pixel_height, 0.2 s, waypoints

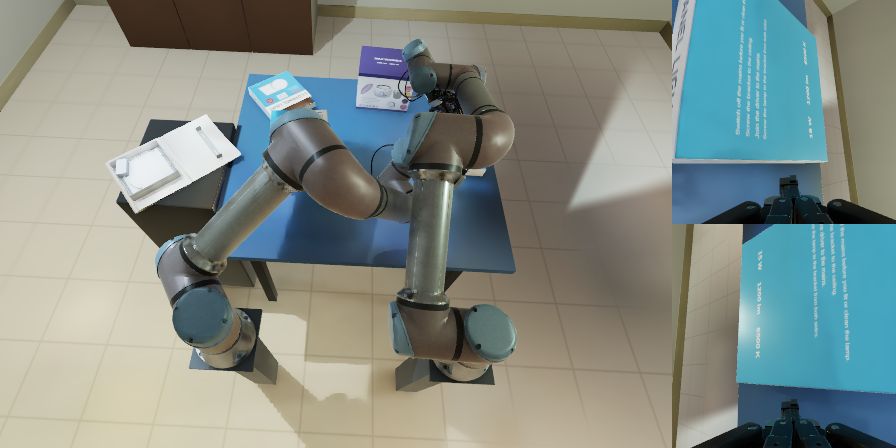R 447 934 964, 62 76 -20, -77 64 6, 0. L 432 938 730, 75 62 25, 65 -76 -5, 0. Camera 986, 2 87 49, 100 -2 0

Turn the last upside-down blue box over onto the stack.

R452124036501500500501 L459175034501500500499
